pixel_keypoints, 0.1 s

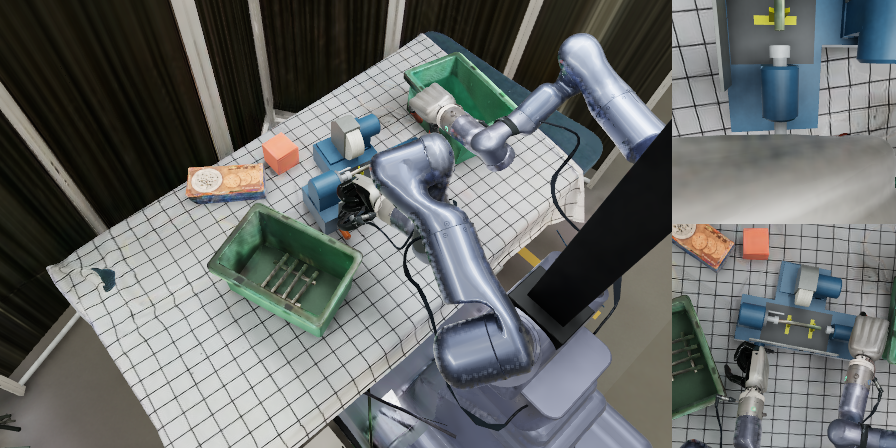R 221 -240 1212, -9 45 89, -48 -80 36, 35, tips -13 92 121, -28 121 144, -27 72 89, -41 85 76, -54 84 63. L 10 -6 1096, -64 62 45, 1 -59 81, 33, tips 1 97 116, 18 126 137, 22 85 85, 38 88 75, 62 88 84. Camera 1081, 0 -53 -85

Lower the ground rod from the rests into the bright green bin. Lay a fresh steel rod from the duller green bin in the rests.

R591317495582375496572354494t500500500i500500500 L530436485497485486499504492t500500499i500499500
